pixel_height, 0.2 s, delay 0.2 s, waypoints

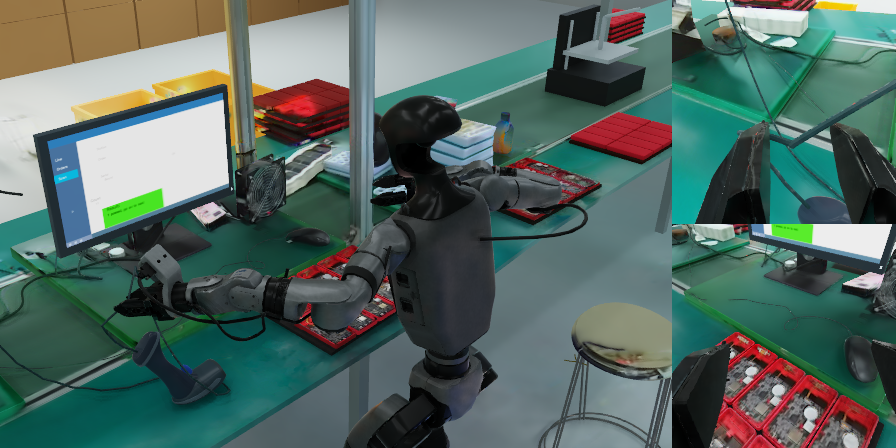R 89 726 1526, -97 21 9, 9 1 100, 79. L -352 719 1079, -93 26 26, 29 7 95, 33. Camera 958, 0 47 88, 100 0 0

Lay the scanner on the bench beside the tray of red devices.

R377192232500499501501 L166279299495509486546
